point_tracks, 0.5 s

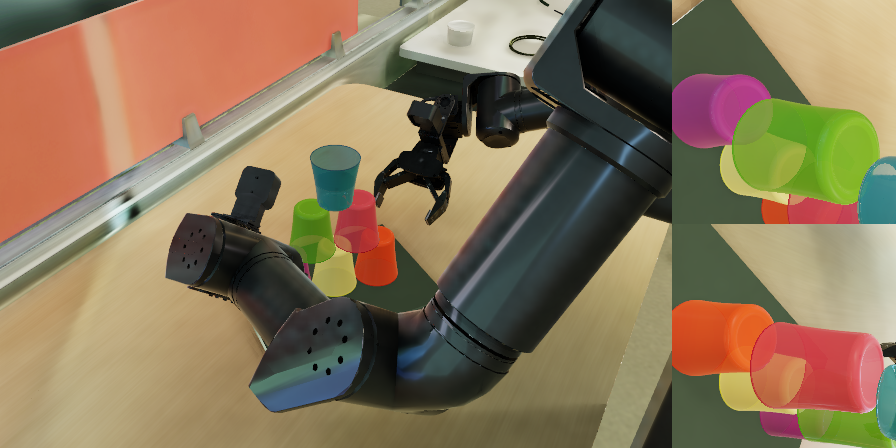R 114 -14 1167, -44 87 -23, -84 -31 43, 95. L -95 82 1005, 26 22 94, 92 23 -31, 95. Camera 762, 0 -81 -58
0: (427.6, 159.3, 1.194)
1: (429.3, 226.6, 1.142)
2: (372.0, 206.6, 1.192)
10: (242.8, 265.3, 0.892)
11: (307.9, 287.4, 0.987)
12: (241.0, 268.2, 1.023)

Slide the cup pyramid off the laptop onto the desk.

0: (418.7, 161.8, 1.198)
1: (425.4, 228.8, 1.146)
2: (366.0, 211.5, 1.189)
10: (238.1, 261.4, 0.910)
11: (305.0, 287.1, 0.999)
12: (242.1, 265.2, 1.041)
